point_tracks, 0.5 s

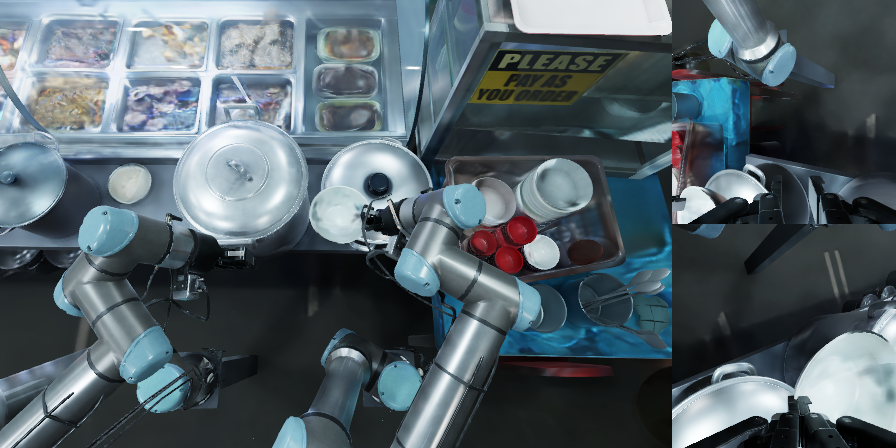R 75 4 879, -45 11 88, -82 -43 -37, 3. L -188 87 797, 51 25 82, -86 16 48, 26. Camera 1242, 0 -30 -95
0: (397.9, 219.7, 0.773)
1: (371.4, 227.7, 0.884)
2: (363.8, 223.6, 0.875)
10: (204.4, 253.9, 0.699)
11: (241.3, 265.4, 0.808)
12: (257.1, 263.0, 0.786)

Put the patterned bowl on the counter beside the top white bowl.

0: (352.4, 256.5, 0.723)
1: (327.7, 267.5, 0.827)
2: (319.7, 266.7, 0.817)
10: (204.3, 253.9, 0.698)
11: (241.1, 265.5, 0.808)
12: (257.1, 263.1, 0.786)
